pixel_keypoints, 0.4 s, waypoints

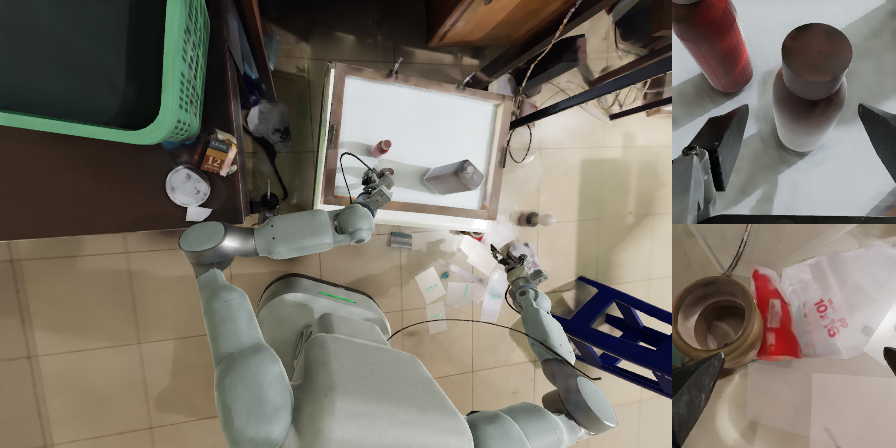R 779 119 1073, 15 -57 81, 87 47 17, 100. L 163 -170 790, 38 -58 72, 72 67 16, 70. Camera 1089, 15 8 -99

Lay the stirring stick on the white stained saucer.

R674564500651528499672546501 L520475426536452430523437437
